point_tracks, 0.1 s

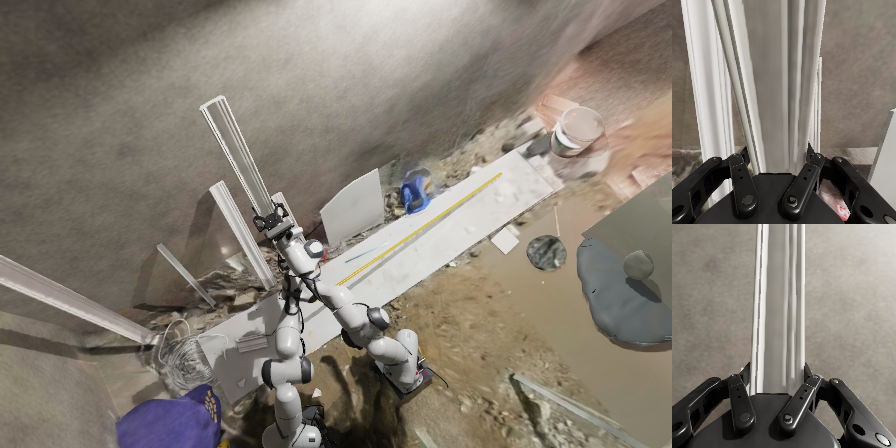R -307 -86 1693, -54 -83 15, 84 -52 16, 79. L -269 147 2201, -47 -61 64, 86 -48 17, 79. Camera 2371, -3 -39 -92
0: (276.8, 227.4, 1.675)
1: (251.5, 209.4, 1.685)
2: (272.1, 197.3, 1.701)
10: (295.1, 266.3, 2.124)
11: (294.2, 246.7, 2.209)
12: (278.0, 255.8, 2.192)

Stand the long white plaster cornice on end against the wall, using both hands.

0: (276.2, 226.2, 1.698)
1: (255.9, 205.3, 1.709)
2: (268.2, 198.6, 1.719)
10: (294.7, 264.7, 2.152)
11: (290.1, 246.9, 2.231)
12: (280.6, 252.3, 2.220)
